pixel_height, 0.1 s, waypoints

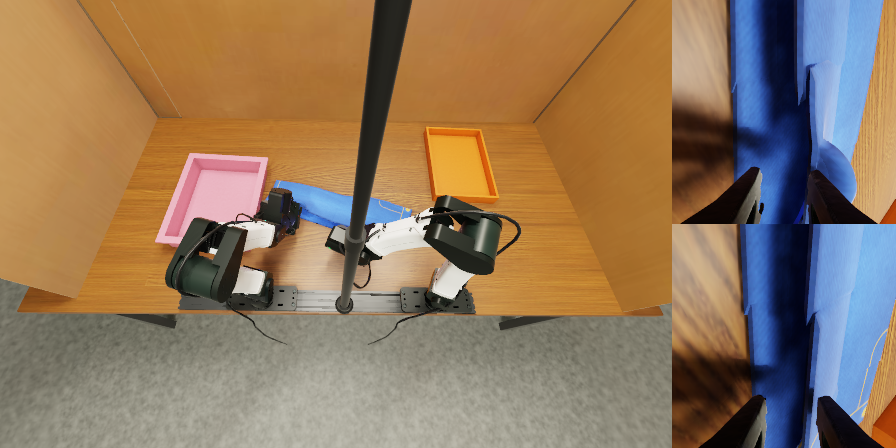R 114 816 380, 20 74 65, 17 -68 72, 25. L -121 813 465, 20 72 67, 19 -69 70, 25. Camera 854, 1 89 46, 100 -2 0

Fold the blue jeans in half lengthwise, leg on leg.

R368234043502502500501 L295214038500502502501
